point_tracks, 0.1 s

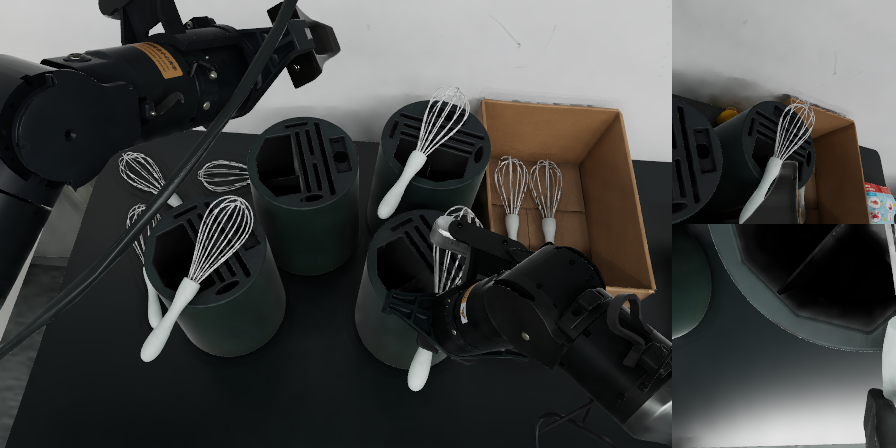R 103 119 574, -18 31 93, 93 36 6, 9. L -41 -134 441, 52 -36 77, 77 -20 -61, 77. Camera 800, 0 -47 -88
0: (481.0, 318.0, 0.463)
1: (419.6, 330.0, 0.574)
2: (444.5, 339.4, 0.575)
10: (176.6, 83.9, 0.348)
11: (331.4, 36.8, 0.411)
12: (247.4, 82.2, 0.470)

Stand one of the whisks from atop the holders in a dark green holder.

0: (503.5, 302.0, 0.423)
1: (430.2, 298.8, 0.536)
2: (451.2, 303.3, 0.541)
10: (176.6, 84.3, 0.348)
11: (331.1, 37.4, 0.412)
12: (247.6, 82.5, 0.470)
